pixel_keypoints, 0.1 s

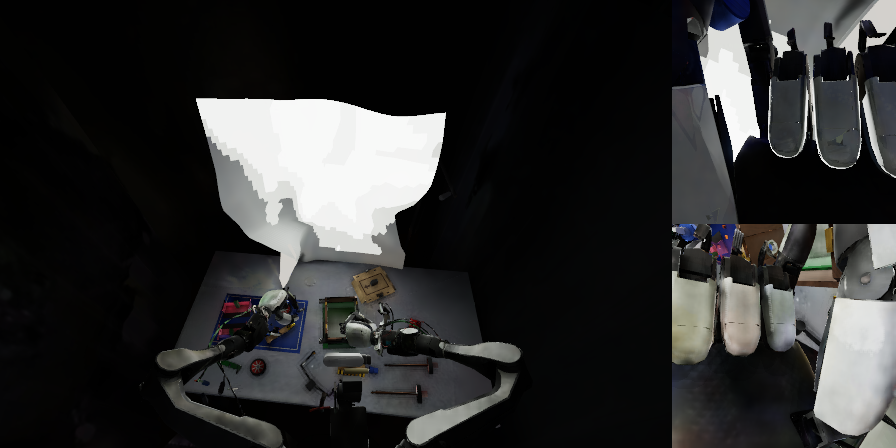R 84 366 1119, -2 35 93, 100 -3 3, 19, tips 44 95 68, 46 49 74, 26 76 6, 41 75 -7, 54 72 -21. L -150 333 1131, 94 17 29, -5 -77 64, 22, tips 45 -94 67, 45 -46 69, 25 -71 7, 30 -78 -18, 50 -69 -22. Camera 1209, 1 -64 -77

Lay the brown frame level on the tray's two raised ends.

R535639477522644478539646477t500504501i500495501 L429627500461628494460636506t500500500i500500500
